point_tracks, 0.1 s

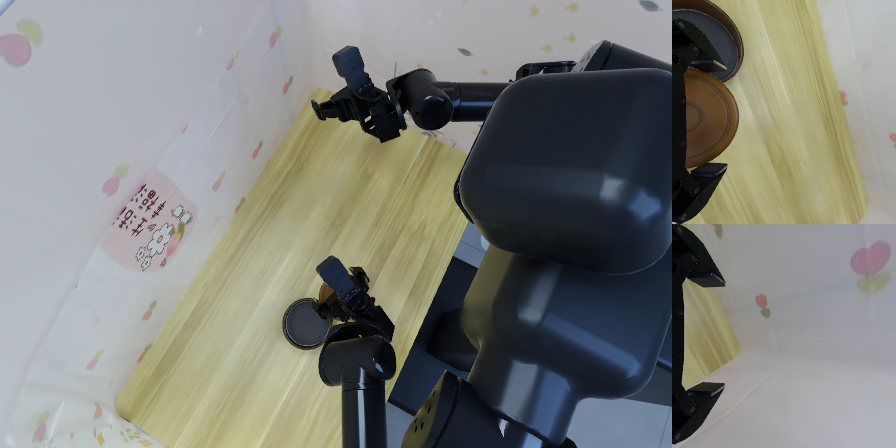R -11 -313 1001, -48 -46 74, 80 -57 16, 106. L -8 145 1015, -37 -19 91, 77 -62 18, 104. Camera 1087, 0 -28 -96
0: (357.8, 103.6, 0.912)
1: (309.2, 104.8, 0.991)
2: (352.6, 76.7, 1.012)
10: (353.1, 303.2, 0.905)
11: (352.4, 268.4, 1.026)
12: (312.4, 301.9, 1.003)

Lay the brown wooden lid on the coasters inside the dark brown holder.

0: (357.9, 103.7, 0.912)
1: (309.1, 105.1, 0.991)
2: (352.8, 76.6, 1.012)
10: (349.3, 318.0, 0.893)
11: (344.0, 281.5, 1.011)
12: (309.0, 315.3, 0.990)
